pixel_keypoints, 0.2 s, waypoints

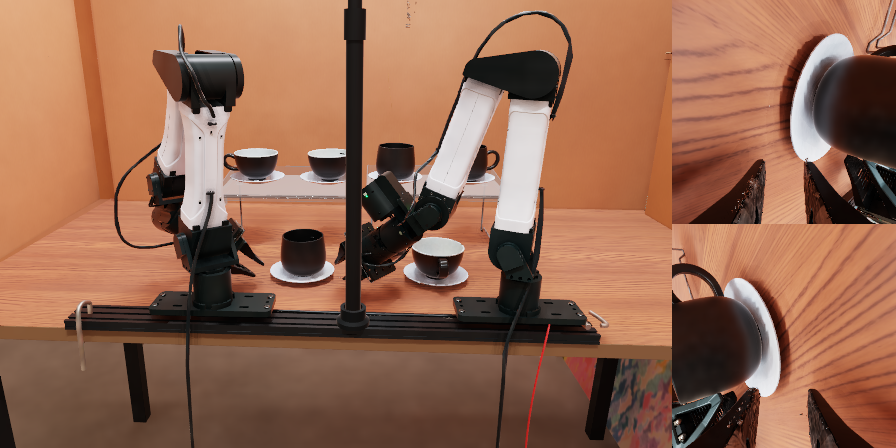R 17 85 1038, -57 43 70, 47 87 -15, 27. L -160 83 1055, 68 52 52, 61 -79 0, 26. Camera 443, 0 -95 -31

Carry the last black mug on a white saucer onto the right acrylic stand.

R546538503502559502512588503 L370523501428551502416577502
